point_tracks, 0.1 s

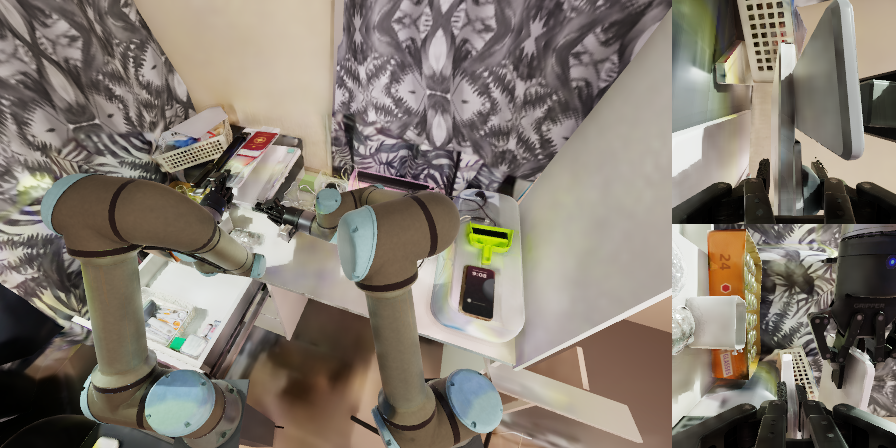R -269 -61 1024, -92 -30 26, -1 -64 -77, 9. L -361 -160 985, 14 -76 63, -5 -65 -76, 38. Camera 919, 1 -63 -77
0: (289.6, 216.7, 0.993)
1: (260.6, 209.5, 1.035)
2: (258.9, 203.8, 1.013)
10: (215.3, 202.1, 0.909)
11: (226.5, 170.2, 0.963)
12: (232.2, 183.4, 1.008)

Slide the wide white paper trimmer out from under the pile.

0: (289.6, 216.7, 0.993)
1: (260.5, 209.1, 1.034)
2: (259.0, 204.2, 1.014)
10: (215.3, 202.1, 0.909)
11: (228.5, 174.6, 0.978)
12: (230.4, 179.2, 0.993)
